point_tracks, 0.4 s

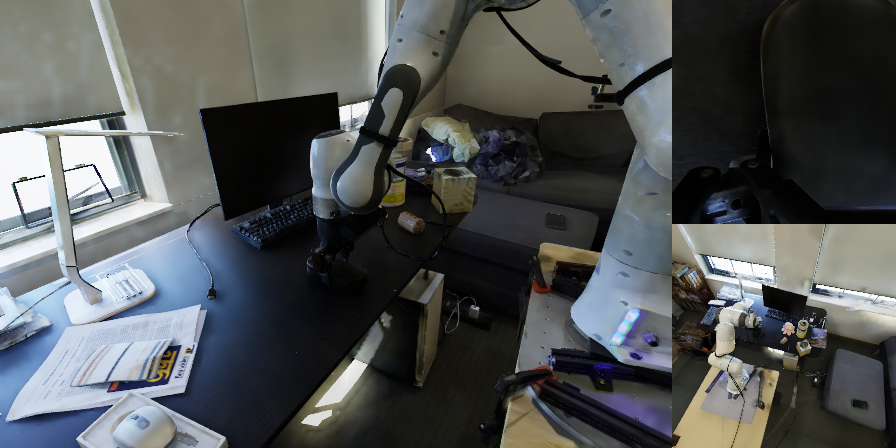R -1 124 848, 4 90 43, -58 37 -72, 68. Camera 504, -5 -90 -44
0: (333.6, 230.8, 0.797)
1: (345.5, 265.8, 0.880)
2: (324.7, 282.6, 0.816)

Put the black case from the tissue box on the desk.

0: (333.1, 229.7, 0.801)
1: (347.7, 262.5, 0.892)
2: (322.3, 283.3, 0.815)
